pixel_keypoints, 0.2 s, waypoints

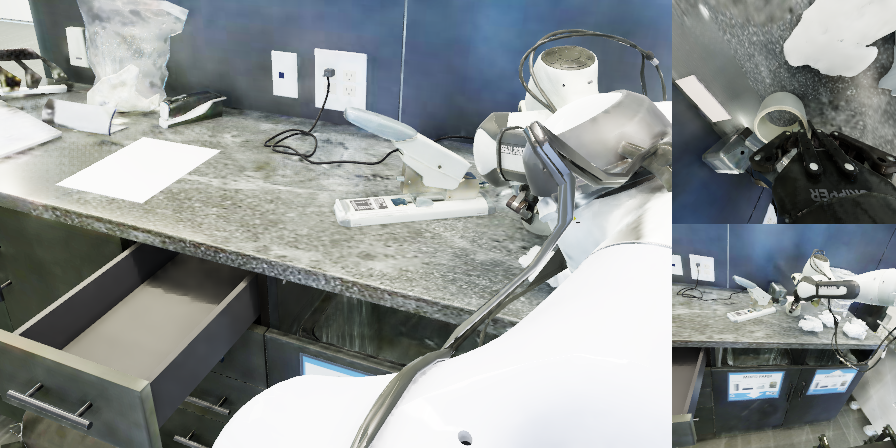R 343 -16 1105, 11 60 79, -74 58 -34, 10. Camera 571, 0 -87 -49

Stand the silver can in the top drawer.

R709376473701444474695454477
